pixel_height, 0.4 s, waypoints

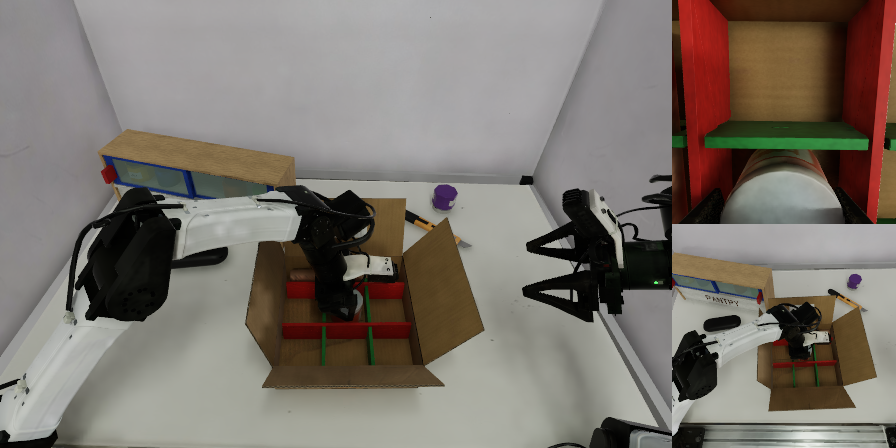R 271 404 367, -84 42 33, -38 -2 -93, 83. L 33 631 481, 32 95 1, 2 0 -100, 67. Camera 678, 1 67 74, 100 -2 0

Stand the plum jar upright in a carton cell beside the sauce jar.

R535239279489511489501 L343298066498500503499
